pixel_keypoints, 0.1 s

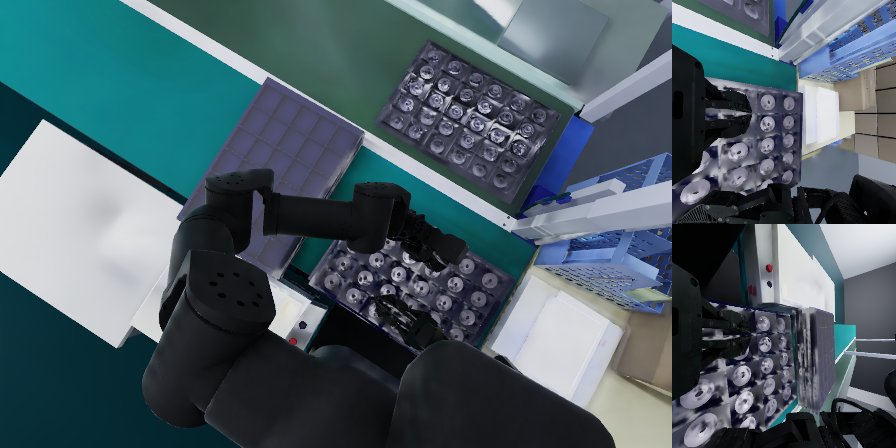R 111 194 952, -66 -41 63, 59 -80 9, 6. L 270 99 948, 56 44 70, -55 83 -8, 5. Camera 1024, 0 -11 -99

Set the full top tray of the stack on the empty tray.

R578655502539616501543608500 L587530507603564507607555506
